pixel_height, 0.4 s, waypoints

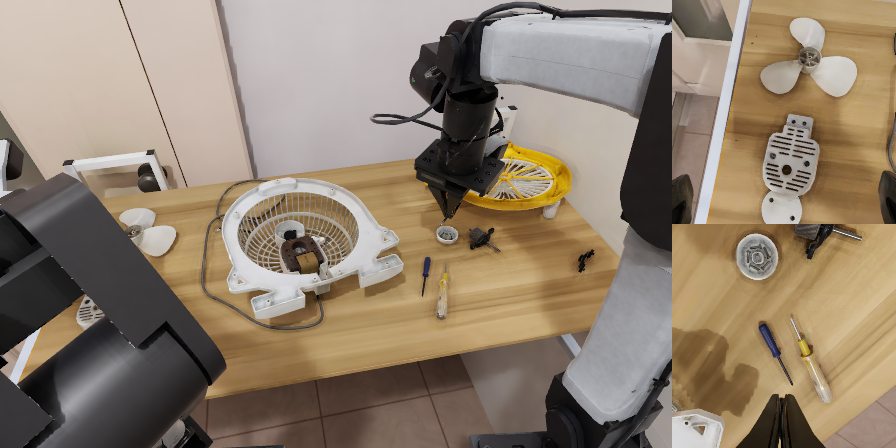R 156 401 454, 4 100 8, 78 1 -63, 4. L -386 340 354, -19 75 63, 95 -1 30, 97. Camera 538, -2 68 73, 100 4 0

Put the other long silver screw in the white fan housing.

R340183151525463483496 L034237198500500500501
